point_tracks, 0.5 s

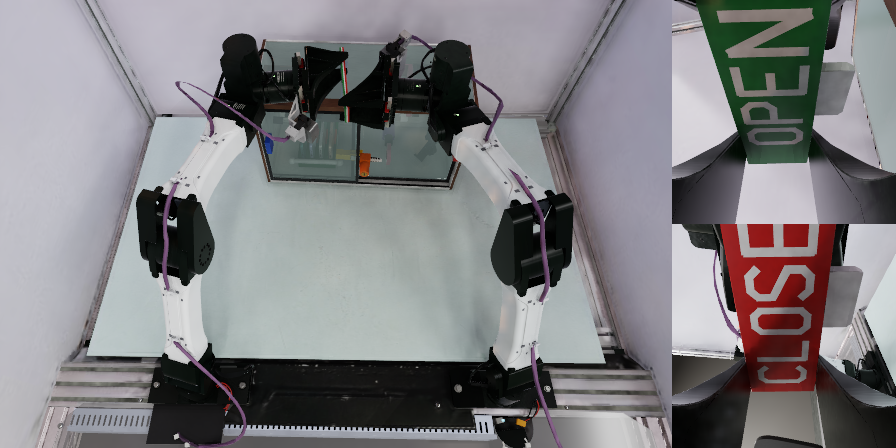R 18 -210 794, -99 -9 7, 4 35 93, 42. L 10 -296 826, 100 -8 1, 2 34 94, 42. Camera 955, -2 -51 -86
0: (412.7, 111.8, 0.785)
1: (345.5, 96.6, 0.765)
2: (346.1, 117.3, 0.823)
10: (277.5, 71.3, 0.825)
11: (341.4, 77.2, 0.856)
12: (341.1, 54.8, 0.797)

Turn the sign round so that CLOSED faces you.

0: (412.7, 111.9, 0.784)
1: (345.6, 103.8, 0.783)
2: (345.7, 110.6, 0.802)
10: (277.4, 71.2, 0.825)
11: (341.4, 80.3, 0.865)
12: (341.1, 50.8, 0.787)
